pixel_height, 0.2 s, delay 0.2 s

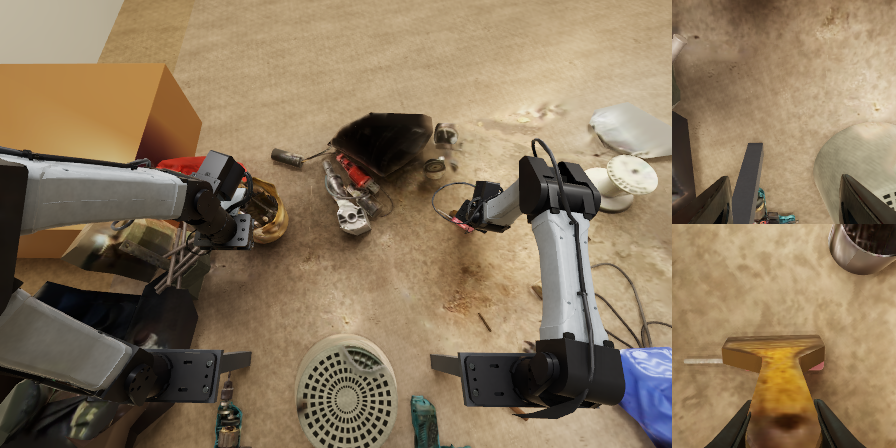R 442 902 389, 32 86 40, 81 -3 -58, 29. L -224 610 202, 0 100 3, 100 0 -1, 55. Camera 1045, -1 93 37, 100 1 0

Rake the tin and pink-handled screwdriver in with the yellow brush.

R463225153499504503471 L237243434500500500501
